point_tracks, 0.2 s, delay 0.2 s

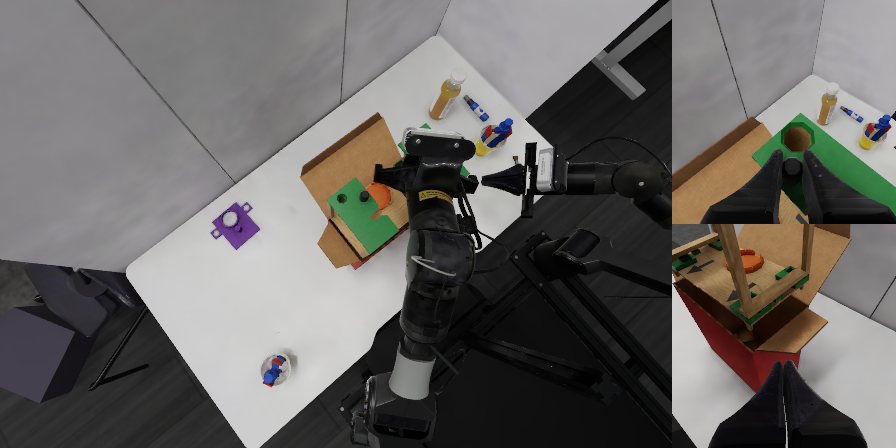R 308 -88 675, -86 -5 51, 17 -97 19, 0. L 133 -113 530, 9 -68 72, 99 12 -1, 14. Camera 948, 1 -20 -98
0: (560.7, 179.3, 0.615)
1: (488.7, 185.2, 0.674)
2: (489.5, 175.8, 0.677)
10: (428.7, 200.5, 0.443)
11: (431.1, 153.6, 0.530)
12: (409.7, 151.1, 0.530)

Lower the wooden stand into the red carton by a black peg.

0: (560.8, 179.3, 0.615)
1: (488.8, 185.3, 0.674)
2: (489.5, 175.9, 0.677)
10: (427.8, 197.9, 0.465)
11: (424.5, 155.7, 0.556)
12: (412.5, 154.3, 0.556)
